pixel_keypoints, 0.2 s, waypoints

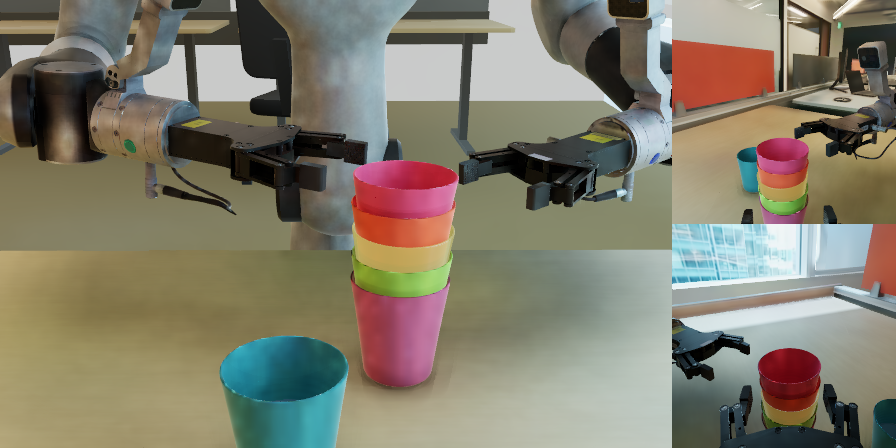R -5 -47 544, 90 20 -38, -42 31 -85, 69. L 139 -34 585, -82 26 -50, -57 -30 77, 69. Camera 305, 0 -94 -34

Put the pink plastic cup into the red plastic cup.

R316369535464387539405428538 L759390499627416501712460496
